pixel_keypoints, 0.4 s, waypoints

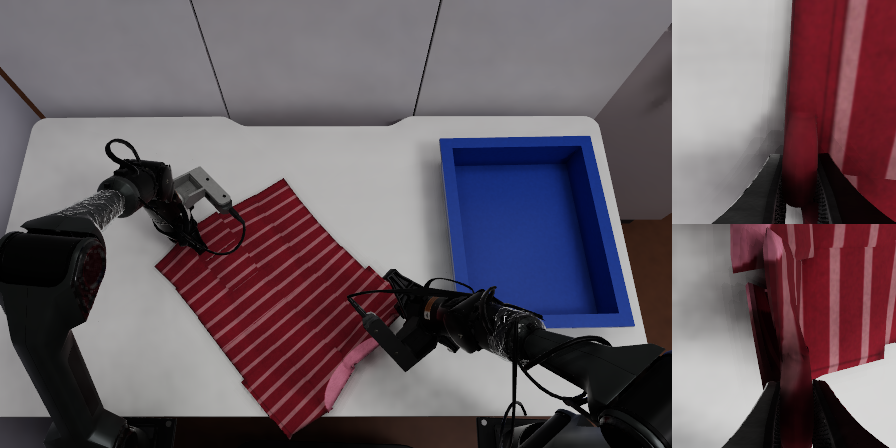R 114 141 888, -29 7 96, -66 -74 -14, 12. L -287 18 997, -1 38 92, 70 66 -26, 12. Camera 951, 0 -38 -93

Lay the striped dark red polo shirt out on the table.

R602626521574626518567613521 L328472499350517500343506497
